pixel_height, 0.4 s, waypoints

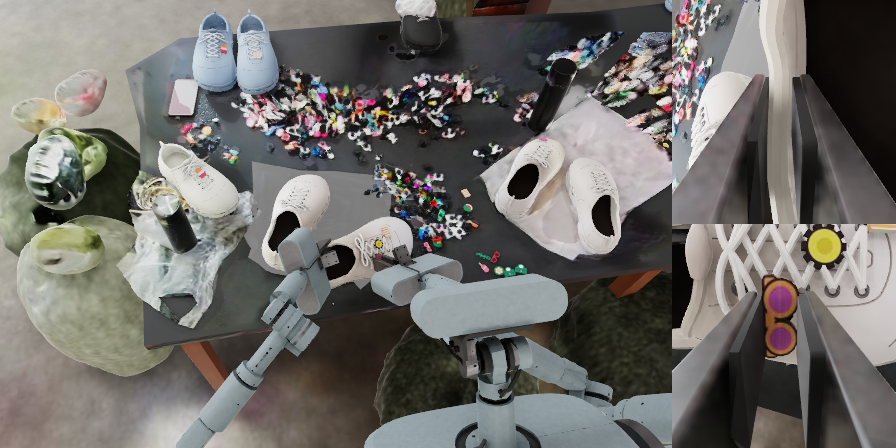R 98 1075 526, -43 70 57, 88 19 43, 13. L -25 1101 582, 27 62 74, 30 67 -68, 8. Camera 1244, 0 86 50, 100 0 0

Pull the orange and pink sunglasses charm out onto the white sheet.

R386265181500499500487 L325246143500500500492
